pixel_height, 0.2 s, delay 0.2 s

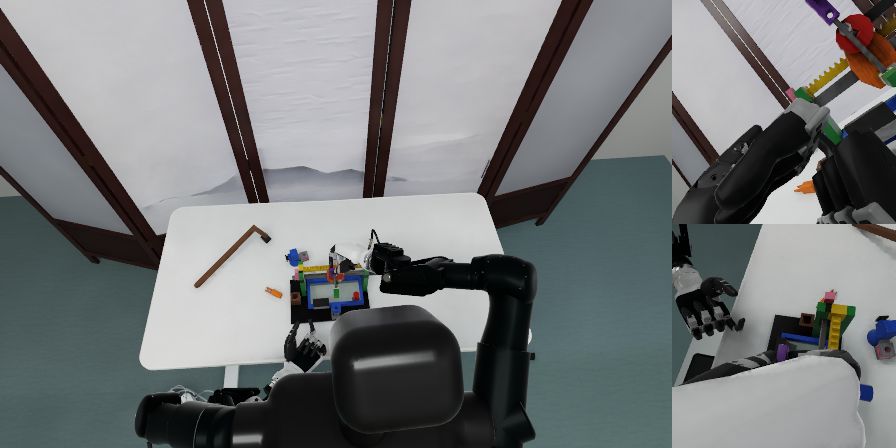R -20 976 522, -60 76 -24, -27 9 96, 8, tips -18 145 183, -14 174 188, -25 143 149, -46 148 144, -68 151 138. L -100 1073 411, -14 -38 91, 70 61 37, 36, tips 44 114 189, 44 188 193, 49 130 149, 69 134 140, 89 138 129. Camera 1182, -1 82 57, 100 1 0

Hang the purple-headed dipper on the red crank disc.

R332273193501499501492t500500500i500500500 L303322109500500500506t500500500i500500500m500500500
